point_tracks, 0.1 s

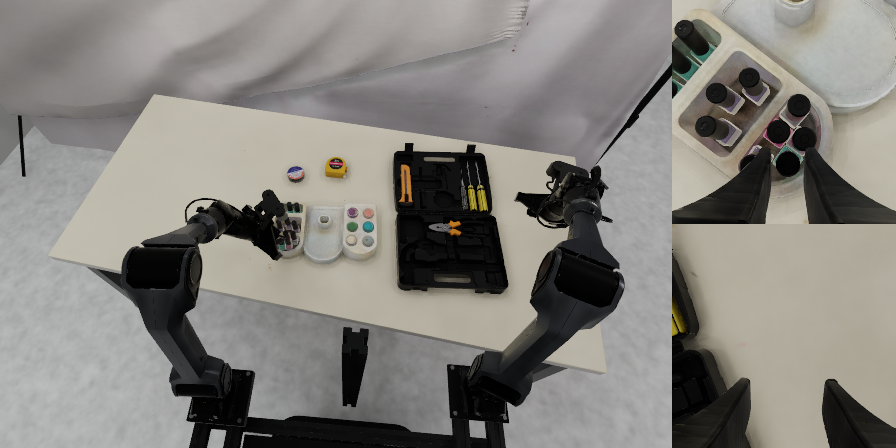R 505 -21 965, 19 19 96, 89 38 -25, 40. L -147 32 1009, 43 20 88, 54 72 -43, 17. Camera 962, -2 -51 -86
0: (560.6, 203.7, 0.849)
1: (530.7, 210.8, 0.972)
2: (555.8, 220.1, 0.957)
10: (248.6, 227.4, 0.903)
11: (281.6, 241.9, 1.001)
12: (274.8, 231.3, 1.016)

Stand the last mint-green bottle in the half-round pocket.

0: (560.7, 203.7, 0.849)
1: (530.7, 210.8, 0.972)
2: (555.8, 220.1, 0.957)
10: (244.0, 223.9, 0.880)
11: (278.5, 238.1, 0.978)
12: (270.7, 226.8, 0.994)
